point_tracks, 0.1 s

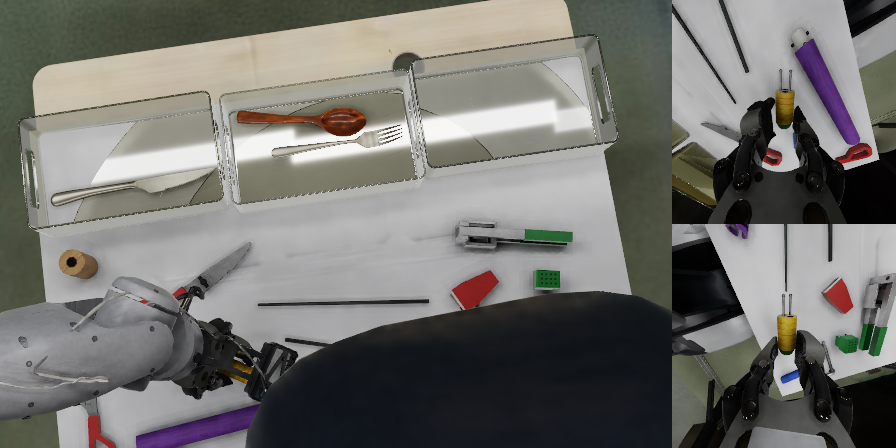R 232 194 1014, -37 -1 93, 14 -99 5, 23. L -138 184 1044, 30 29 91, -36 91 -18, 23. Camera 1117, 0 -16 -99
0: (583.6, 398.3, 0.903)
1: (518.9, 395.8, 1.013)
2: (523.2, 361.5, 1.015)
10: (185.5, 352.9, 0.935)
11: (222.3, 382.5, 1.041)
12: (235.2, 351.0, 1.048)

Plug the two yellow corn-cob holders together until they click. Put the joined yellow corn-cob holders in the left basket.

0: (589.5, 387.8, 0.894)
1: (521.4, 372.6, 1.003)
2: (522.8, 356.6, 1.003)
10: (192.4, 336.8, 0.913)
11: (236.5, 362.5, 1.017)
12: (241.6, 347.2, 1.022)
